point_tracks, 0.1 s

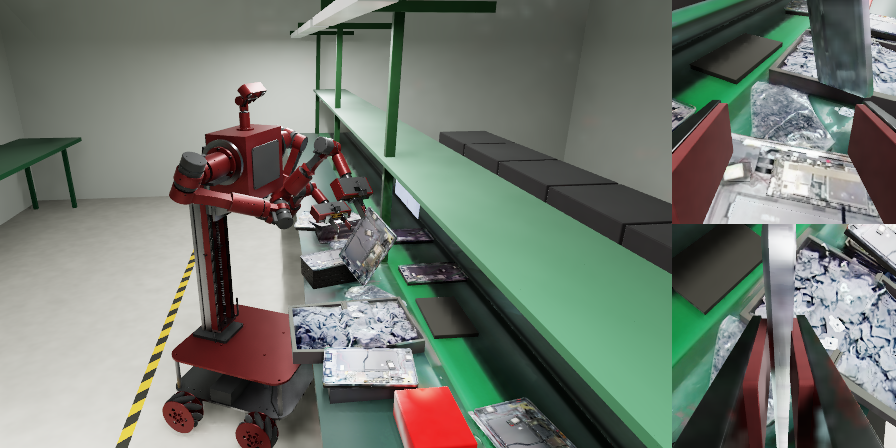R 102 -35 1764, 39 88 -27, -71 10 -69, 8. L 30 13 1988, 48 60 -64, -85 15 -50, 50. Camera 911, 0 -94 -34
0: (350.9, 186.2, 1.797)
1: (366.4, 214.0, 1.774)
2: (361.2, 214.7, 1.754)
10: (329.6, 210.1, 2.064)
11: (336.1, 228.4, 1.970)
12: (350.4, 225.8, 2.005)

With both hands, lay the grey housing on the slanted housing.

0: (350.1, 185.9, 1.798)
1: (364.5, 214.0, 1.772)
2: (360.7, 214.5, 1.759)
10: (329.3, 209.8, 2.051)
11: (335.9, 227.9, 1.957)
12: (350.2, 225.5, 1.992)
